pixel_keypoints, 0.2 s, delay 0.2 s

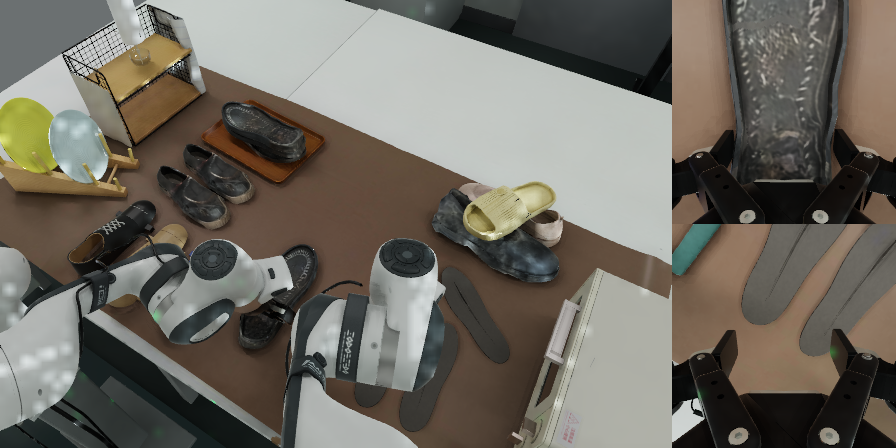R 94 249 858, 0 60 80, 100 -8 6, 74. L -148 189 1042, 11 40 91, 90 35 -26, 87. Camera 965, 1 -60 -80

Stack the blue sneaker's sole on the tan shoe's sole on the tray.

R558664499524709499578702499 L418608500455645499411614501
